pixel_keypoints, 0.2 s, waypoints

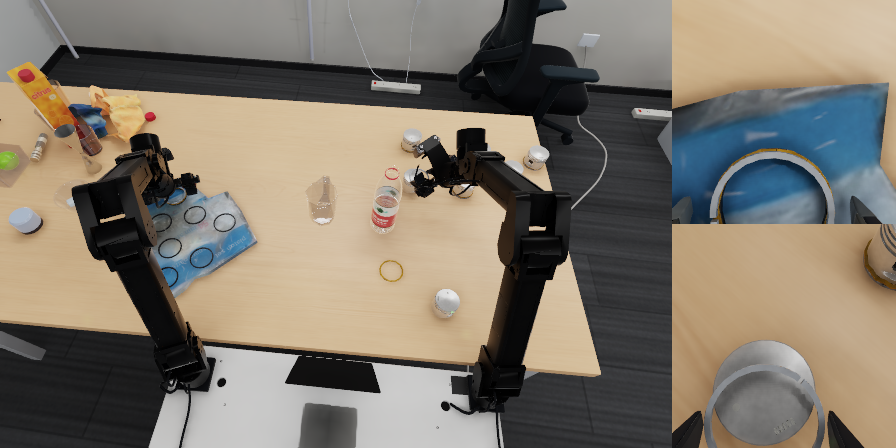R 230 -123 1037, -43 -3 90, 77 -53 35, 57. L -439 -78 1044, -13 15 98, 95 -25 17, 72. Camera 867, 1 -54 -84

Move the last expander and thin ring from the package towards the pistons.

R617426500577440502594422498 L325440501358451501320464500
